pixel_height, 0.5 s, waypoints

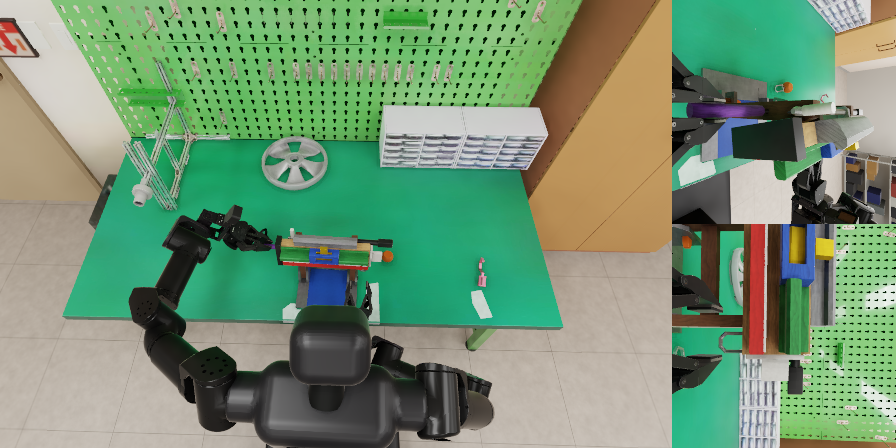R 70 1240 556, 6 -6 100, 100 -1 -6, 45. L -234 1198 684, 85 52 -6, -6 0 -100, 16. Camera 1428, 0 84 54, 100 0 0

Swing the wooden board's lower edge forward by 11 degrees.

R362277186500500501501 L268245229500500499485
